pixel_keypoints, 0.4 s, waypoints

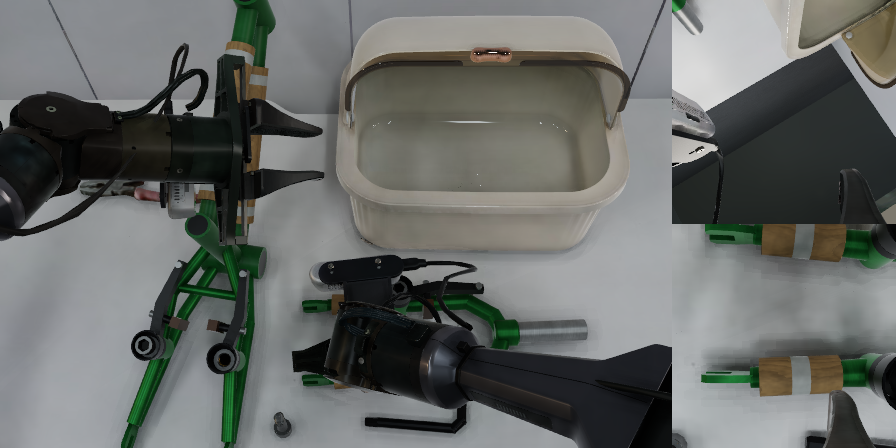R 48 140 801, 10 20 97, 99 -12 -8, 36. L -28 -65 688, 89 1 46, -2 -100 5, 33. Camera 852, -5 -54 -84

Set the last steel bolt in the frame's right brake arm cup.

R490875475440853468491815490 L343386500469350500470443500
